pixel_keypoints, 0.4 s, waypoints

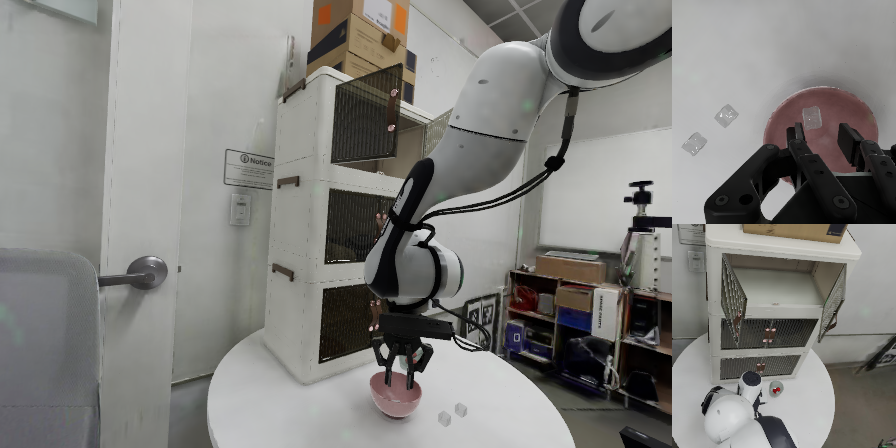R 142 356 608, -8 100 3, -98 -8 17, 38. Camera 442, 7 -100 -2

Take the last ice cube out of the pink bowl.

R563662518573740525546737509
